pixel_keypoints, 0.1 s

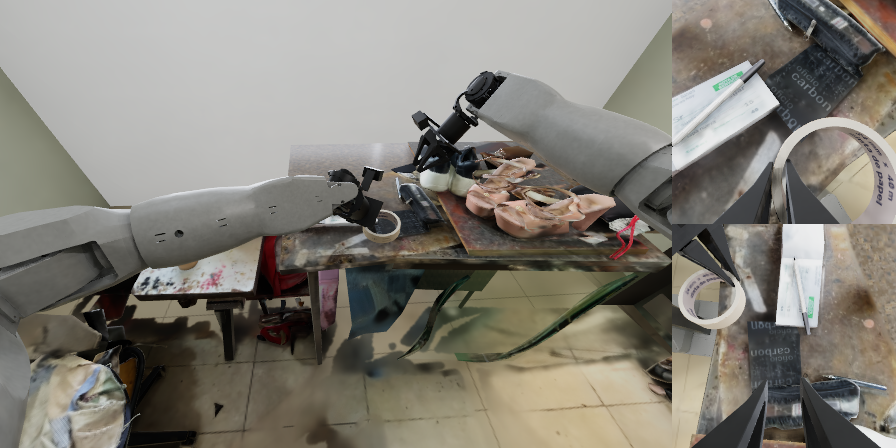R 223 -158 688, -55 65 53, -14 -69 71, 27. L 82 -18 678, 36 21 91, 84 34 -41, 11. Base. Head 0 45. Camera 562, 2 -71 -70

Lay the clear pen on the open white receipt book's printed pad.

R628355499595419495587404504 L526475505541498506535493500 B500500498
